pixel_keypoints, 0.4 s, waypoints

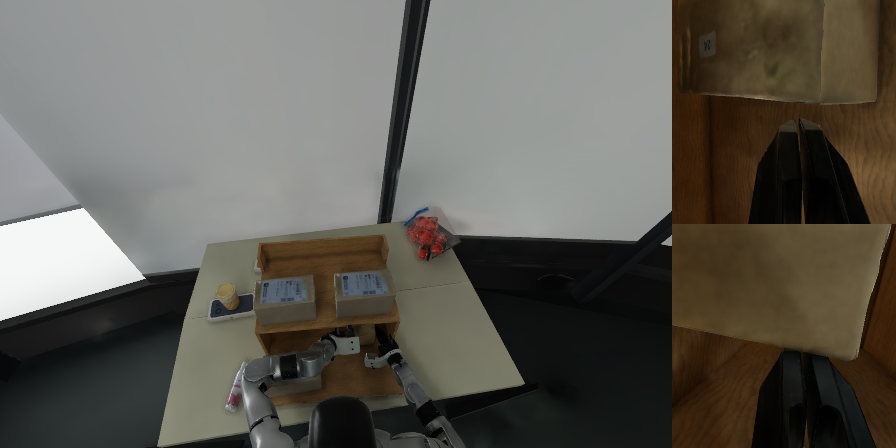R 142 366 976, -39 -53 75, -19 -75 -63, 0. L 28 372 956, 41 2 91, 7 100 -6, 0. Camera 1043, -1 -70 -71

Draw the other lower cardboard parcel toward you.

R561708492543665498541660499 L494690499506672504506663503
